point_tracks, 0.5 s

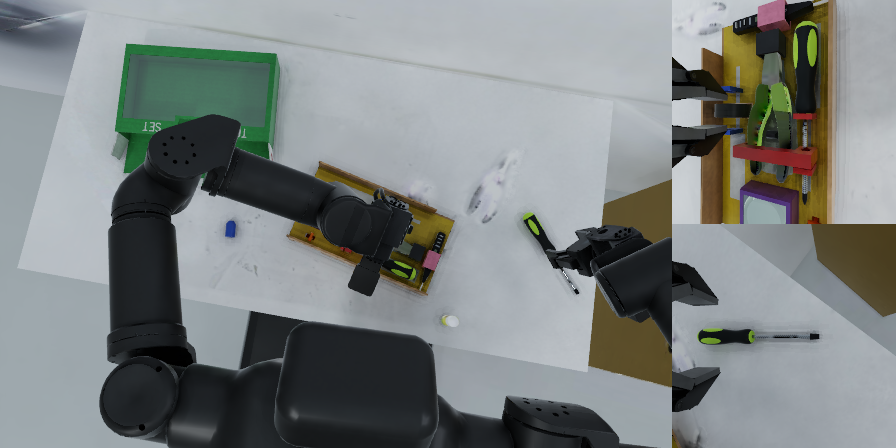R 454 44 1100, -13 -6 99, -85 53 -7, 64. L 105 -20 1105, 12 -16 98, -92 -38 5, 27. Camera 1191, 0 -14 -99
0: (602.8, 253.2, 0.981)
1: (583.7, 235.0, 1.103)
2: (548.9, 257.7, 1.097)
10: (387.2, 223.6, 0.988)
11: (377.9, 209.6, 1.107)
12: (400.0, 218.7, 1.104)

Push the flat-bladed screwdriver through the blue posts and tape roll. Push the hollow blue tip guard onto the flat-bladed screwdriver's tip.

0: (602.8, 253.3, 0.981)
1: (584.1, 234.7, 1.103)
2: (548.5, 257.9, 1.097)
10: (316.4, 223.8, 0.952)
11: (312.1, 217.7, 1.073)
12: (335.1, 223.7, 1.070)
